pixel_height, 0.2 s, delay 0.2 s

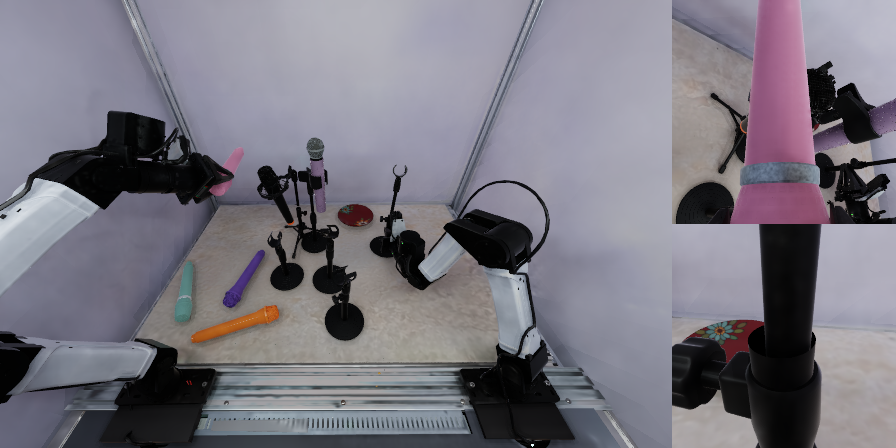R 190 570 634, -15 12 98, 99 -1 15, 14. L -276 283 492, 34 51 79, 77 -64 8, 44. Camera 662, 0 65 76, 100 0 0

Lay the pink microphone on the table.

R388230091500500500486 L224186345505507515456
